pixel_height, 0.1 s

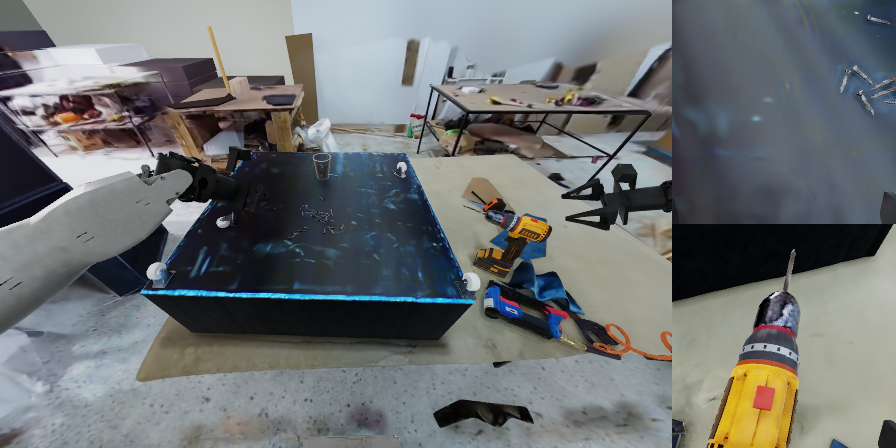R 654 381 462, -71 54 44, 45 -13 88, 89. L -224 340 461, 29 70 65, 91 1 -41, 89. Base. Head 0 43. Camera 449, -1 69 72, 100 1 0

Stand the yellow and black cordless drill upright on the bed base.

R581213059497503508501 L254197110500500500499 B500500500
